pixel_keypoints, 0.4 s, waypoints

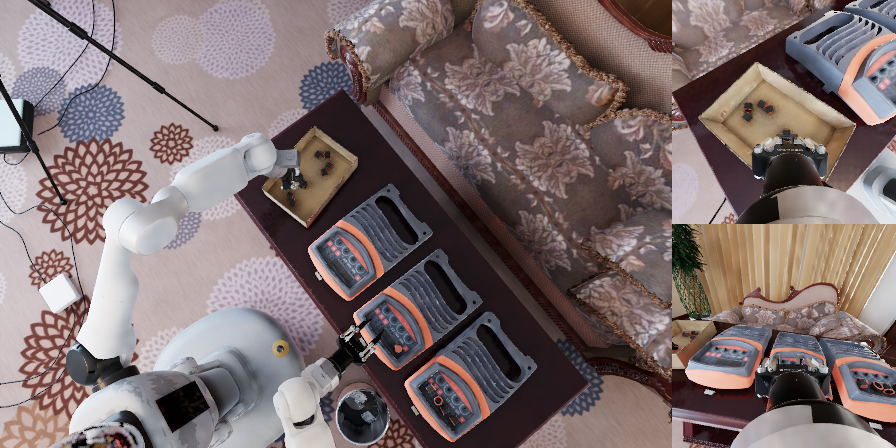R 107 268 1261, 67 -47 58, 69 69 -23, 39. L -103 -124 1477, 34 19 92, -3 98 -20, 19. Camera 1447, 0 -20 -98

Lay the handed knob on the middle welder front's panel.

R480643534497582519517601507 L444427447463452451464437450
